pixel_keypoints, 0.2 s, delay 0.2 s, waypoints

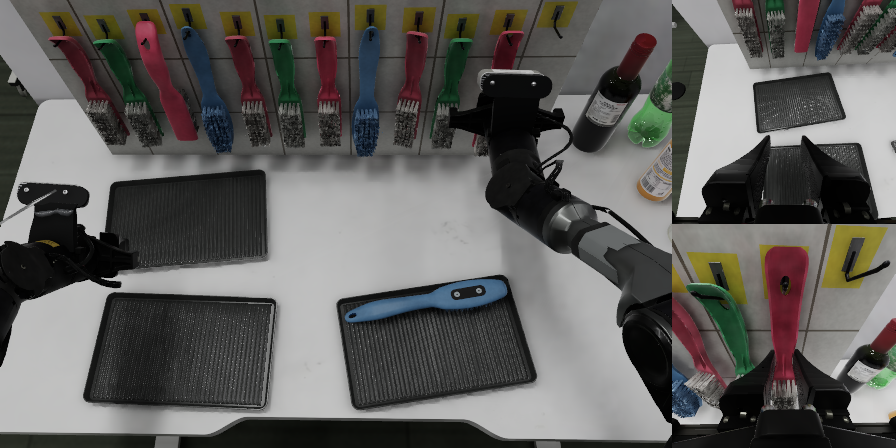R 225 -190 802, 6 -74 67, 100 3 -5, 23. L -305 29 768, 9 -12 99, 99 7 -8, 38. Camera 853, -3 -46 -89

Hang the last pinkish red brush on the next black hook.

R672380508653297507668298508 L219558501294535500249529501
